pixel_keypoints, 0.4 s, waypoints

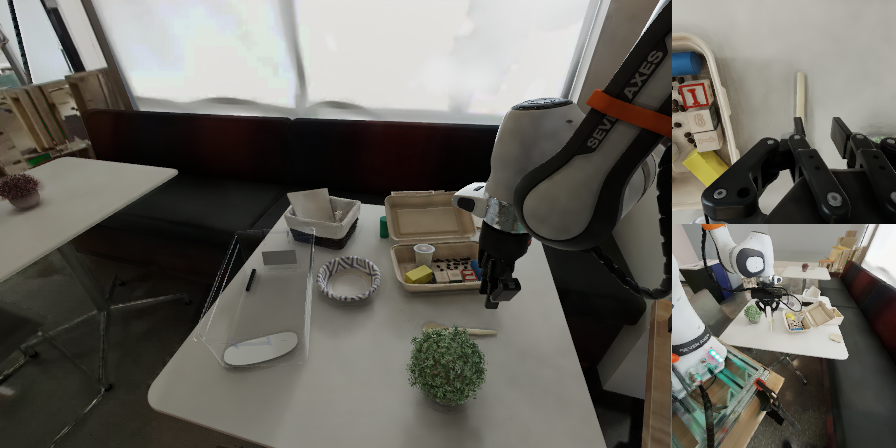R 281 132 616, 6 83 55, -8 56 -83, 32. Camera 580, -6 -83 -56

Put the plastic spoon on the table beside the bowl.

R654580580638630574646665572
